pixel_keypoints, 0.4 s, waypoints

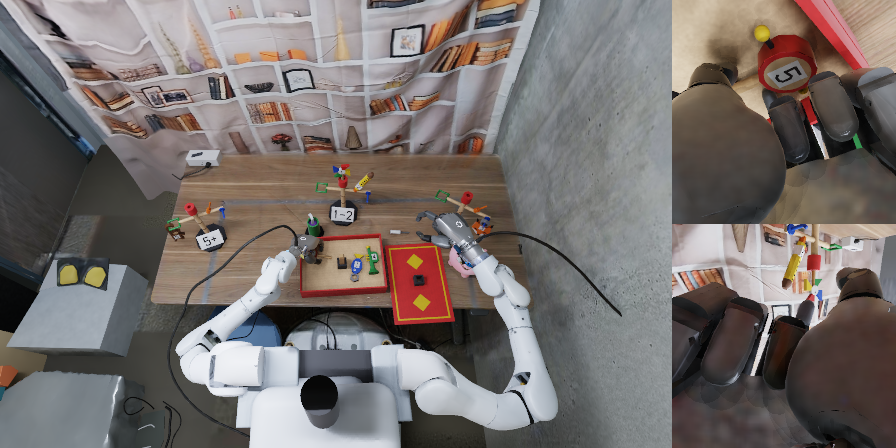R 270 8 1224, -64 -3 77, 1 100 5, 32, tips -38 -144 234, -36 -183 233, -9 -140 134, 11 -142 126, 27 -153 114. L -64 124 1482, 27 51 82, 1 -85 53, 32, tips -40 149 228, -40 190 229, -13 148 138, 9 151 137, 24 157 120. Camera 1416, -2 -47 -88

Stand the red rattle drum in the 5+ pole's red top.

R614506500582490500582517500t500499500i500500500 L475525503485543497485551508t506511495i505486495
